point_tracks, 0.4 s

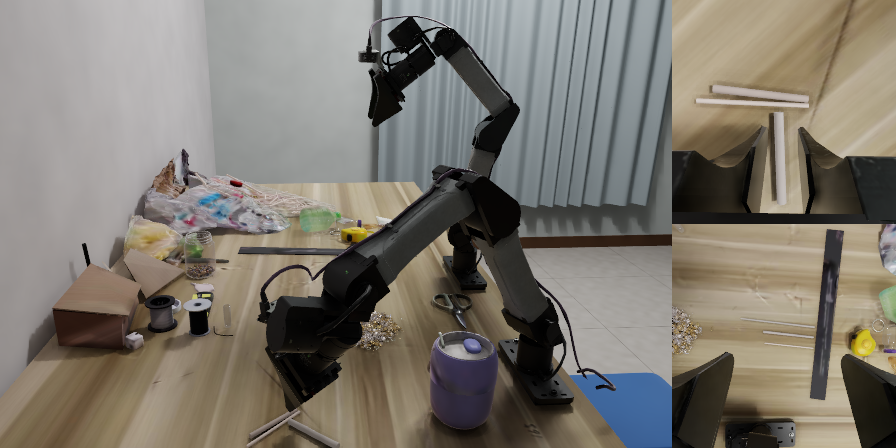R 94 -270 1378, -79 59 19, -6 -38 92, 87. L -65 280 887, -51 57 65, 64 -26 73, 25. Camera 597, 0 -95 -31
0: (412.4, 85.6, 1.354)
1: (376.1, 120.6, 1.328)
2: (370.9, 112.1, 1.427)
10: (333.7, 368.1, 0.810)
11: (305.4, 390.8, 0.904)
12: (286.0, 404.6, 0.871)

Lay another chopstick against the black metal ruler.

0: (412.4, 85.6, 1.354)
1: (376.1, 120.5, 1.328)
2: (371.0, 112.1, 1.427)
10: (357.3, 369.4, 0.781)
11: (322.6, 392.2, 0.874)
12: (303.7, 406.9, 0.839)
